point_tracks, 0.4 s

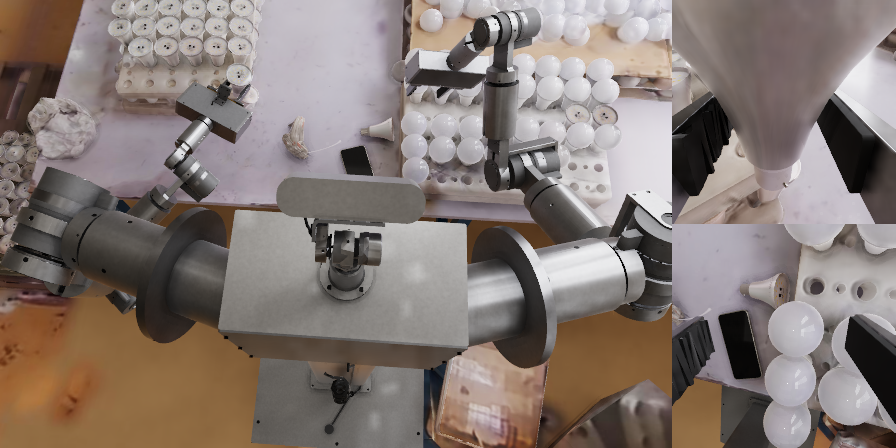R 218 -325 1307, -23 14 96, 97 1 23, 73. L -252 -362 1381, 38 -71 59, 88 47 1, 42. Camera 1370, 0 -35 -94
0: (445.8, 71.1, 1.192)
1: (407.2, 90.3, 1.296)
2: (442.3, 93.0, 1.318)
10: (215.2, 111.6, 1.310)
11: (249.3, 90.1, 1.381)
12: (228.3, 78.8, 1.381)

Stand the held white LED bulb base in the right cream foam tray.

0: (396.2, 69.3, 1.172)
1: (359.0, 83.0, 1.275)
2: (394.4, 90.3, 1.300)
10: (259.0, 113.5, 1.300)
11: (288.2, 90.6, 1.370)
12: (282.1, 85.7, 1.369)
